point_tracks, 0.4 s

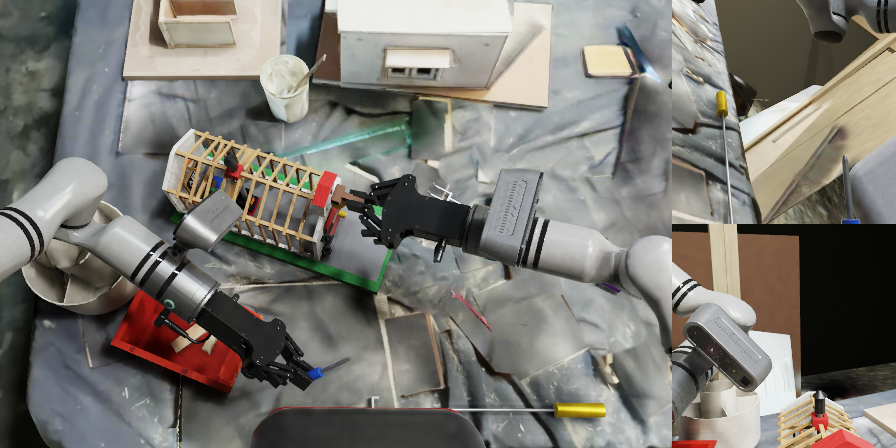R 26 -27 734, -91 -23 35, 34 -89 31, 8. L -38 170 694, 80 60 6, -21 37 -91, 10. Camera 853, -1 -32 -95
0: (455.8, 224.8, 0.691)
1: (353.8, 211.9, 0.729)
2: (361.5, 191.5, 0.738)
10: (216.6, 311.9, 0.687)
11: (299.0, 382.8, 0.681)
12: (305.9, 367.1, 0.708)

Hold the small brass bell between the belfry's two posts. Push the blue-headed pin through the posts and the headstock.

0: (456.5, 225.0, 0.692)
1: (355.6, 209.2, 0.731)
2: (361.2, 194.5, 0.738)
10: (200.5, 309.2, 0.690)
11: (296.2, 357.7, 0.689)
12: (297.9, 350.2, 0.708)
